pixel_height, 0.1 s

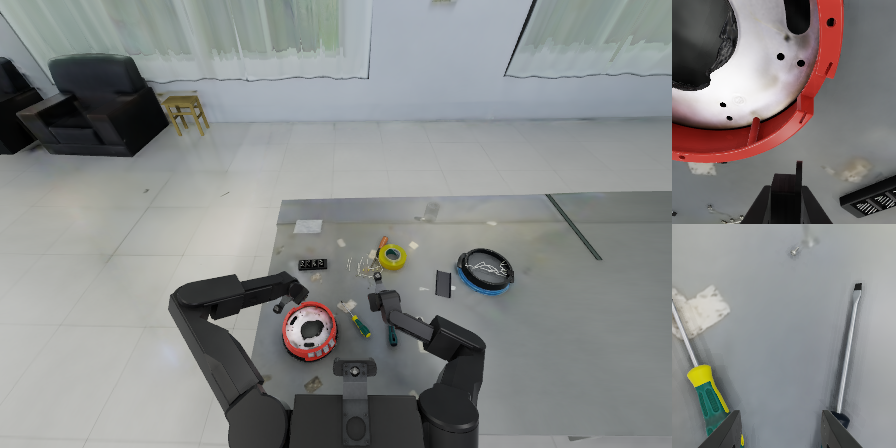R 143 1009 538, -9 89 45, 98 1 19, 39. L -167 1010 559, 19 97 17, -75 3 66, 14. Camera 1158, -2 72 69, 100 2 0

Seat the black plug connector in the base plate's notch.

R378301145499500499501 L296299131496527511486
